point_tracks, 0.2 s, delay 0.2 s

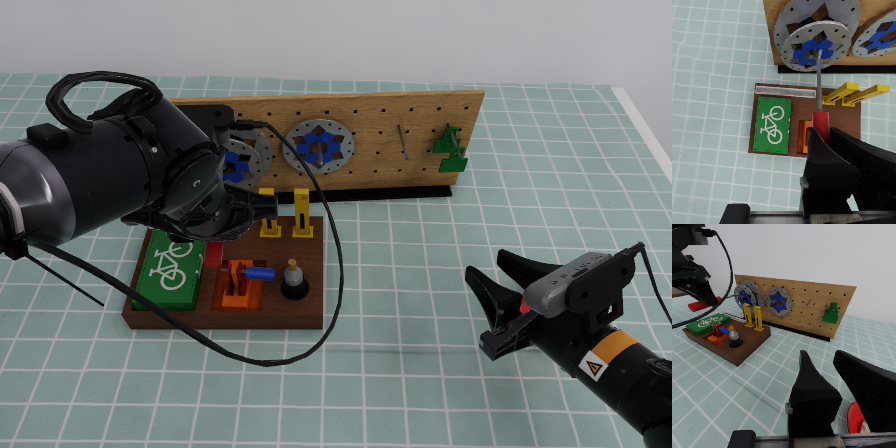R 167 50 505, -48 -51 71, 87 -38 32, 37. L -135 1 525, -8 22 97, 100 -4 9, 18. Camera 551, 3 -63 -78
0: (589.0, 348.6, 0.420)
1: (471.3, 281.5, 0.496)
2: (512.2, 259.7, 0.514)
10: (190.7, 195.0, 0.408)
11: (231.9, 224.6, 0.526)
12: (197.2, 226.0, 0.523)

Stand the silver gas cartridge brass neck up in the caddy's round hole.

0: (591.4, 350.4, 0.419)
1: (474.0, 282.8, 0.497)
2: (514.8, 261.7, 0.514)
10: (191.8, 186.0, 0.411)
11: (224.9, 217.2, 0.529)
12: (206.7, 218.1, 0.527)
